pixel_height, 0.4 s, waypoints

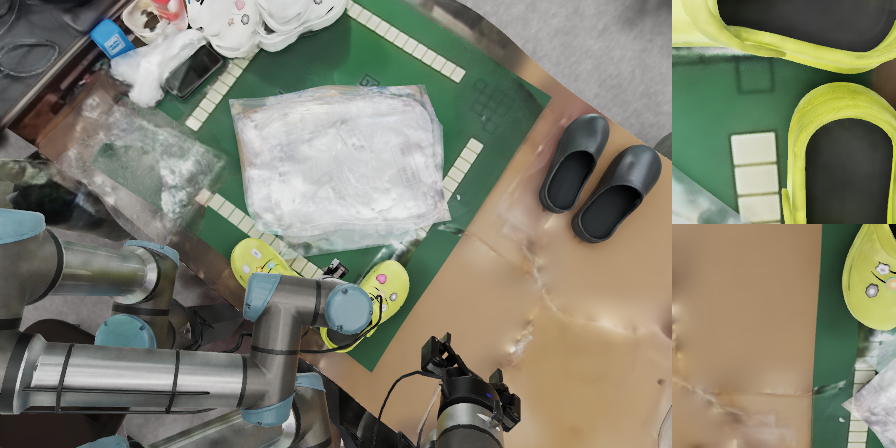R 209 712 -91, 28 88 38, -81 1 58, 88. L -50 985 17, -24 96 12, -62 -6 -78, 88. Camera 1138, 0 99 16, 100 0 0

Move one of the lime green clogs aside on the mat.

L306285069500501500453
